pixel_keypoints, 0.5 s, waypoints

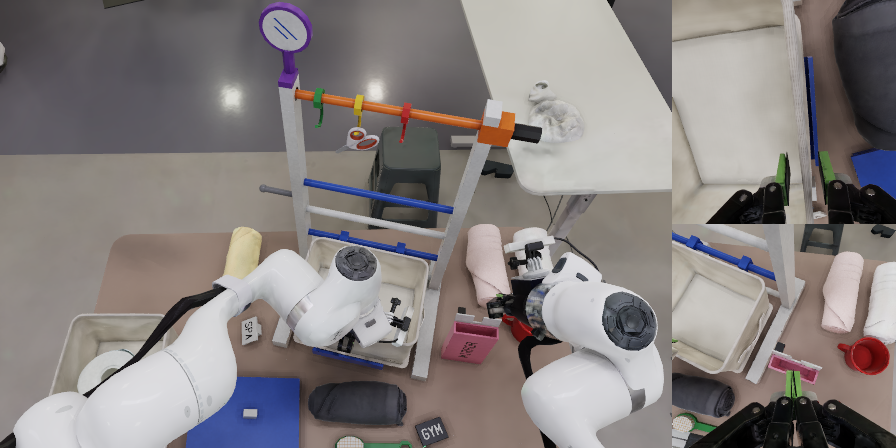R 311 143 961, -13 6 99, 97 -19 14, 0. L 32 239 1120, 1 52 85, -24 83 -50, 30. Camera 1233, 0 -55 -84

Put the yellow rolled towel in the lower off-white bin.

R698623500660615500670612500 L514623472511674473517637476
